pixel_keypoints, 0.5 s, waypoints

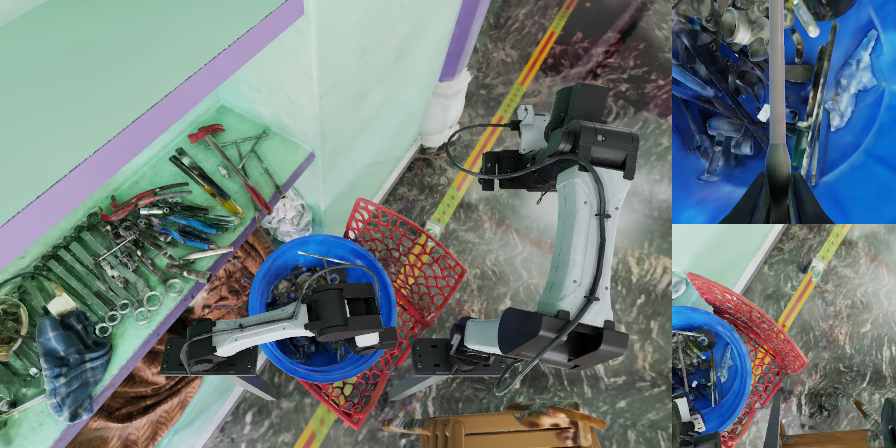R 326 -88 698, -1 2 100, 100 2 1, 98. L 13 312 1122, -26 3 96, 96 -8 26, 12. Camera 868, 1 -49 -87

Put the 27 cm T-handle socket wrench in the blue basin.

R707414500640430500701432500 L512677550503662543497664545
